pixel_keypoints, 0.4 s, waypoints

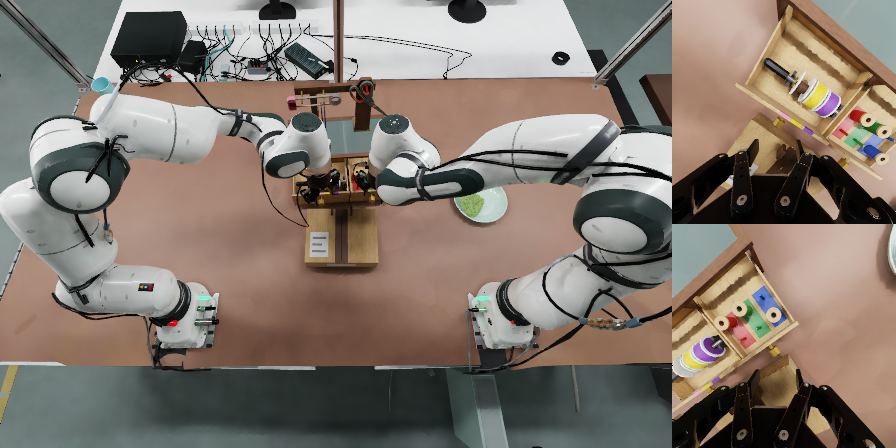R 131 -93 1003, -1 40 92, 86 47 -20, 62. L -44 -91 1004, 7 42 91, 80 -56 20, 63. Camera 1027, -1 -37 -93

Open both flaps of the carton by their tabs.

R541429505524451500537473495 L476433500492452496480476492
